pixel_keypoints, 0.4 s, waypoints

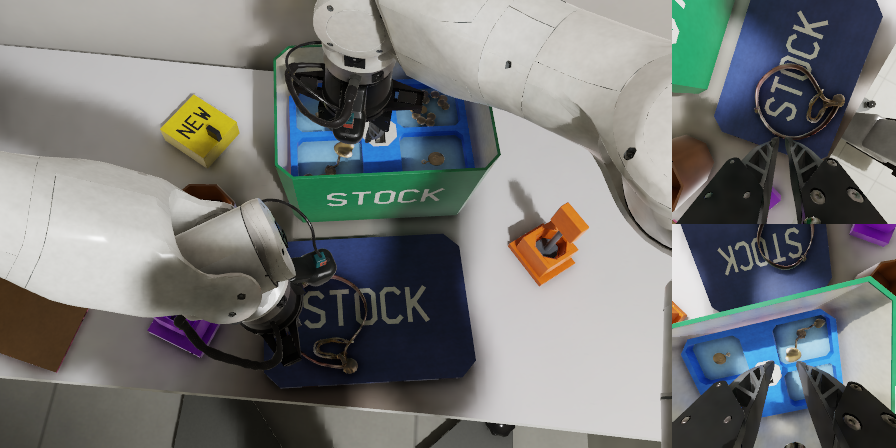R 27 -118 755, 1 39 92, -98 -16 7, 30. L -66 112 741, 13 34 93, 39 85 -36, 9. Camera 787, 0 -40 -92

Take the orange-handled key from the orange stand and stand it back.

R618278398622363422571368413 L485630460510671468485637470
